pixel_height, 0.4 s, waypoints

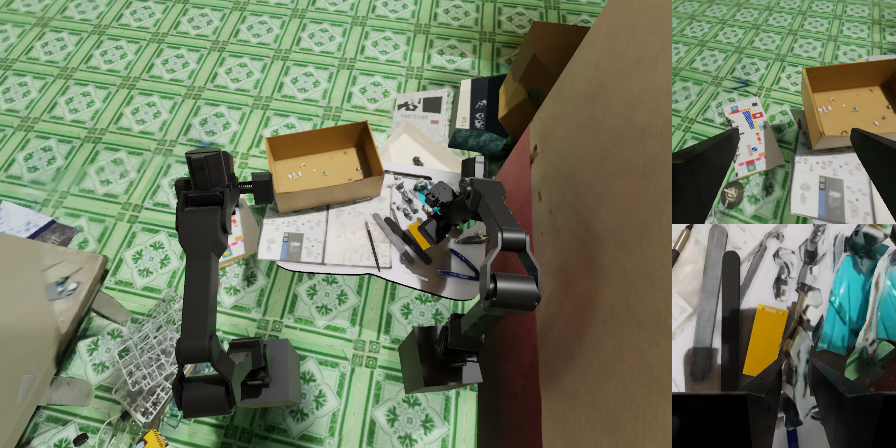R 264 901 467, -21 95 23, 75 0 66, 20. L -230 679 454, -8 63 77, 100 2 8, 86. Camera 971, -1 89 46, 100 1 0

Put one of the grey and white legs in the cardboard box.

R417199141501509508495 L233181292
